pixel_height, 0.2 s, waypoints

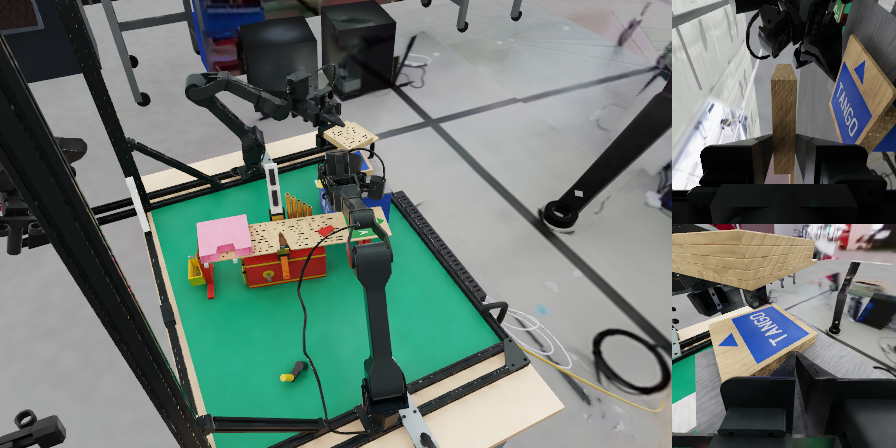R 64 888 1060, 31 42 85, 94 0 -34, 0. L 15 807 1181, 73 0 -69, -1 100 0, 20. Camera 1052, 0 71 70, 100 0 0

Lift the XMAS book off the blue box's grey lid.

R359175174499501500500 L341128245500501500480
